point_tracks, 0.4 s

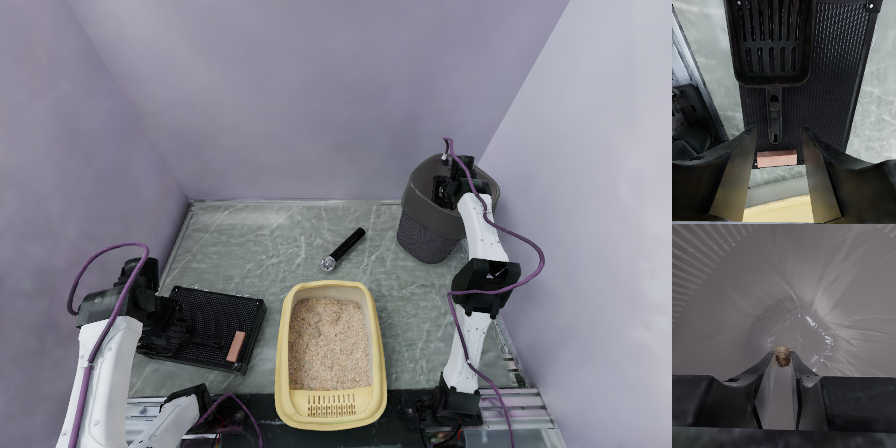R 341 -73 919, 0 -9 100, 100 10 0, 17. L -406 249 649, -41 44 80, 15 -83 54, 45. Camera 858, 3 -63 -78
0: (449.0, 203.5, 0.800)
1: (429.1, 202.5, 0.919)
2: (439.8, 203.5, 0.919)
10: (164.9, 318.0, 0.553)
11: (176.2, 312.5, 0.666)
12: (163.3, 340.2, 0.631)

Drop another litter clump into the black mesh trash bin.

0: (451.9, 200.6, 0.793)
1: (429.6, 197.9, 0.913)
2: (448.1, 199.7, 0.910)
10: (165.0, 318.0, 0.553)
11: (176.4, 312.5, 0.666)
12: (163.3, 340.3, 0.631)
